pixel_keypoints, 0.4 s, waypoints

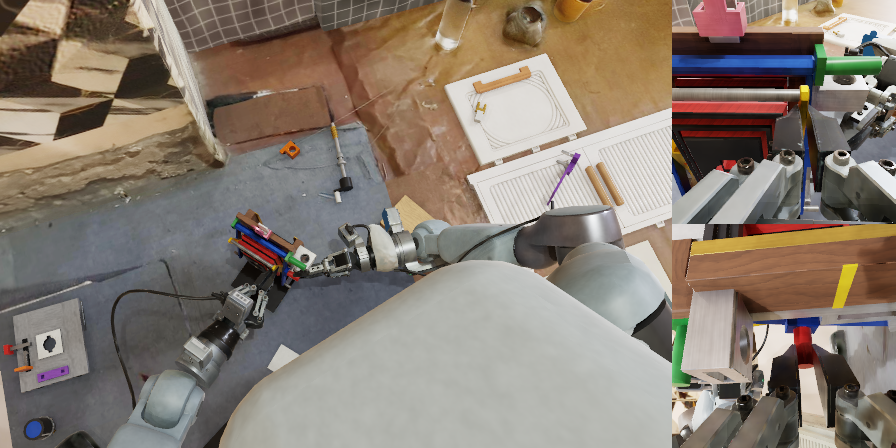R -78 105 1056, -97 24 -10, -2 32 95, 11. L -119 90 999, 51 -69 51, 84 52 -15, 5. Camera 1202, 0 -29 -96

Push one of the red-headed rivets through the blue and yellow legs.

R518555500462574505463577495 L402641500447578499431561501
